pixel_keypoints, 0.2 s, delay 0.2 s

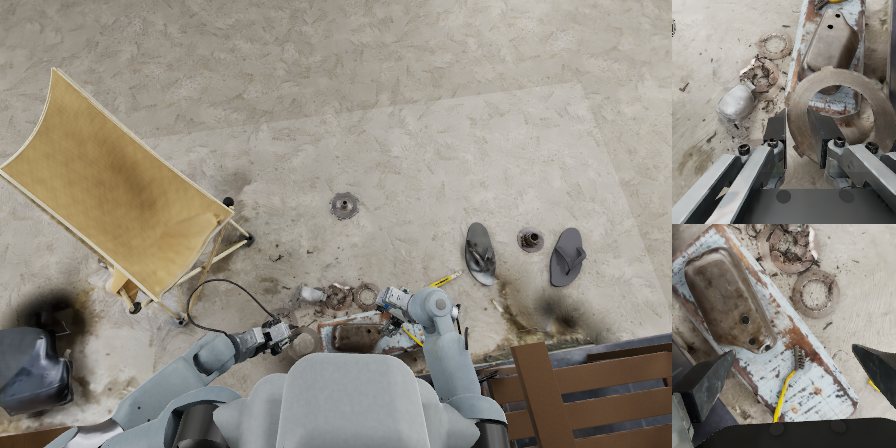R 154 263 1371, -23 23 95, 40 -86 31, 101. L -111 308 1332, 61 -1 80, 40 87 -30, 19. Camera 1561, 1 -33 -94

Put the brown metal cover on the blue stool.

R566629499544662498560602500 L443669510472662511470652507
